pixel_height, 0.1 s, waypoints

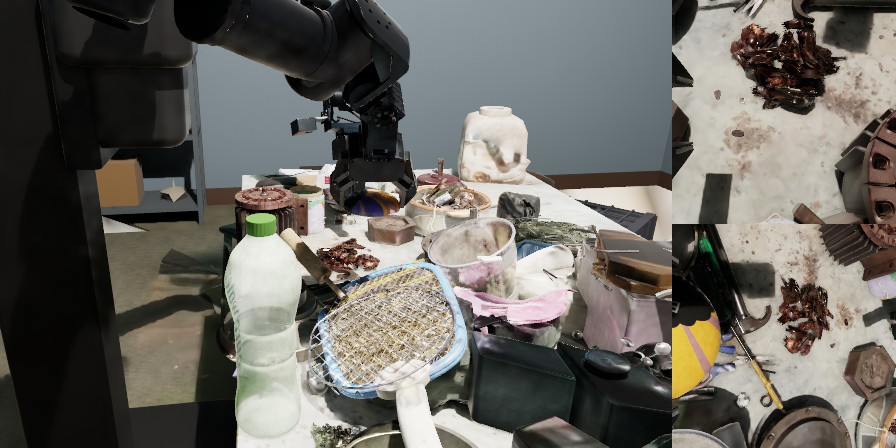R 58 273 844, 0 86 50, 100 0 0, 87. L 42 364 1193, 8 93 -37, -37 37 85, 38. Camera 476, 0 34 94, 100 -1 0

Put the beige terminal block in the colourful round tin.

R372203202501501500459 L347198083522525497501
